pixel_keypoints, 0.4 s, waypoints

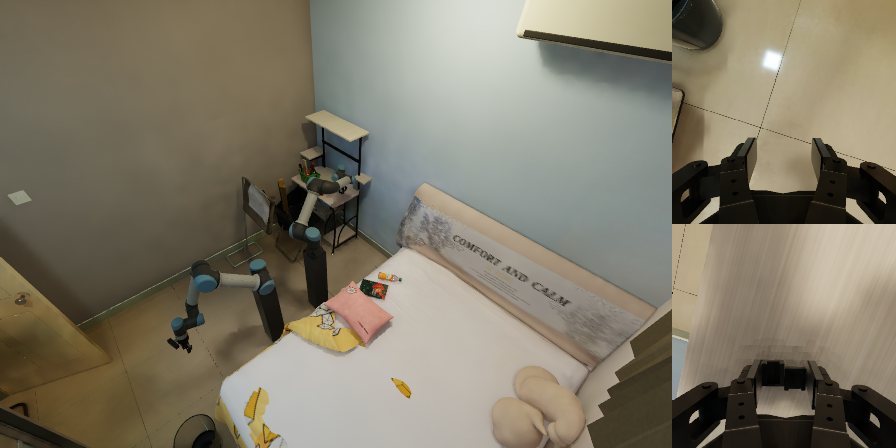R 53 -324 3149, 0 75 66, -84 -36 41, 34. L -1040 870 2165, -7 82 57, -85 -35 40, 45. Camera 2666, -1 -74 -67

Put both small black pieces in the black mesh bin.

R496430476495447473494446468 L345633511348643517352652513
